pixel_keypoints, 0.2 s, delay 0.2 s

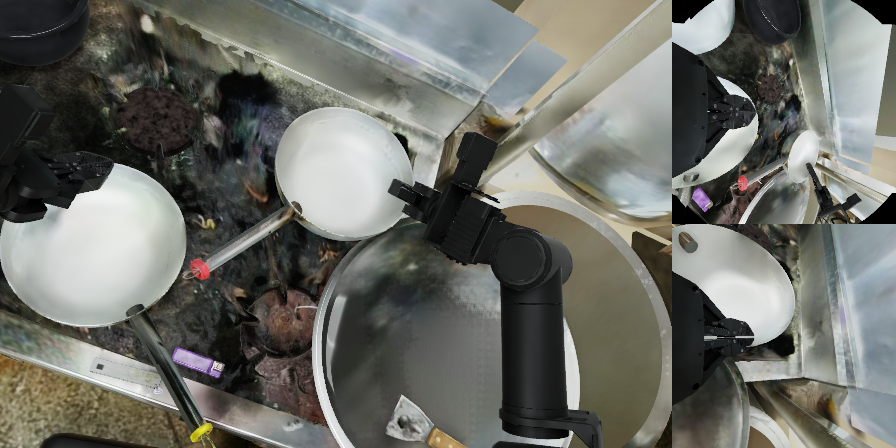R 114 -63 970, -32 -29 90, 86 31 40, 4. L -312 -74 730, 33 -21 92, 71 70 -9, 0. Camera 896, 29 -35 -89

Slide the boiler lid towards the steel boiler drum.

R587476520551448519560454516 L154423468240410473230395472
